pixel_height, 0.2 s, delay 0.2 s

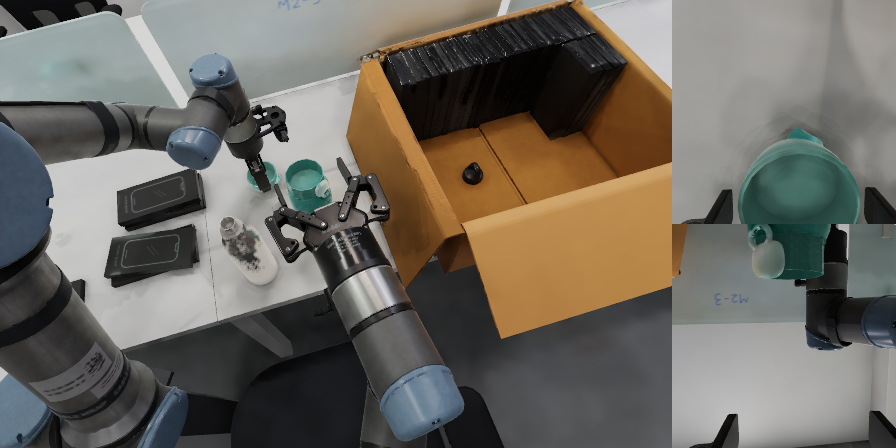R -76 402 295, -40 0 92, -92 0 -40, 87. L -251 722 530, 0 100 0, 40 0 -92, 88. Camera 757, -8 88 47, 100 10 0

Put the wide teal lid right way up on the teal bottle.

R308174355500500500501 L262178031500500500460
